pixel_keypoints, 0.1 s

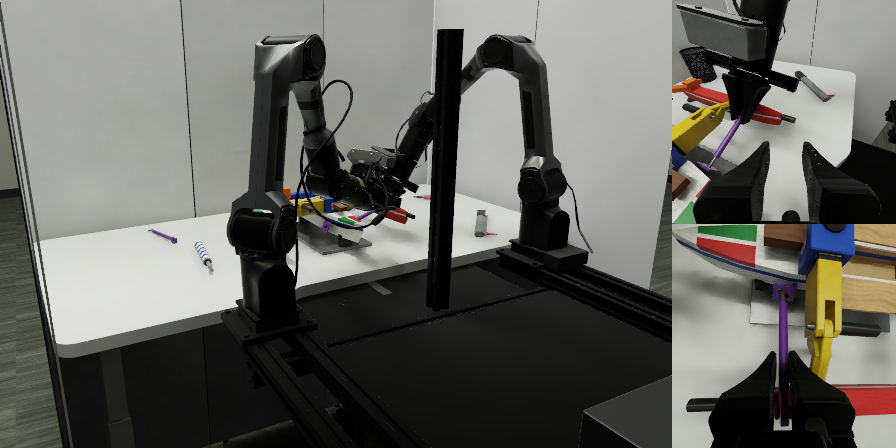R 107 -47 1398, -46 88 13, -53 -39 75, 8. L 107 -46 1273, 56 15 82, 80 18 -58, 27. Camera 453, -1 -96 -29

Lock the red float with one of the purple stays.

R569405502547475504542470499 L520452500559471499539466501
